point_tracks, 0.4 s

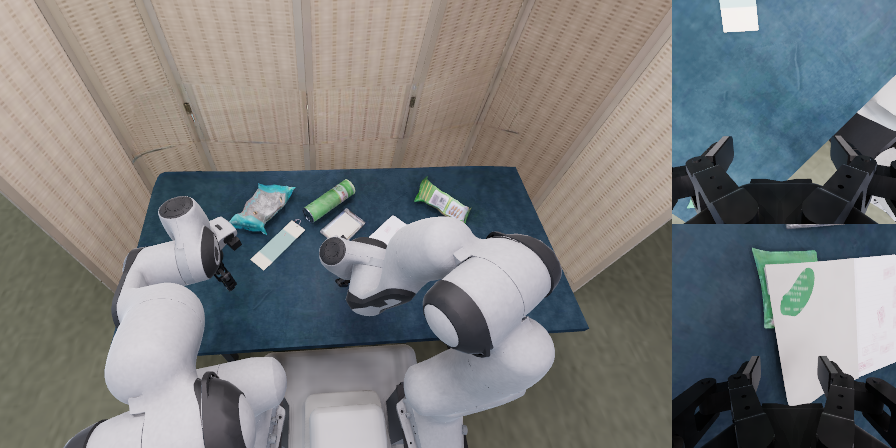R 75 158 1181, 26 29 92, 74 -68 0, 51. L -319 148 1029, 2 56 83, 73 55 -40, 85. Camera 1165, 2 -56 -83
0: (351.4, 266.7, 1.070)
1: (351.4, 281.0, 1.181)
2: (367.9, 265.9, 1.181)
10: (207.6, 256.2, 0.930)
11: (232.8, 289.1, 1.008)
12: (209.8, 266.0, 1.050)

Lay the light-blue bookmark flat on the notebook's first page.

0: (333.9, 250.5, 1.093)
1: (332.9, 267.9, 1.202)
2: (354.0, 256.9, 1.198)
10: (204.9, 256.9, 0.926)
11: (228.4, 290.5, 1.005)
12: (205.7, 266.4, 1.045)
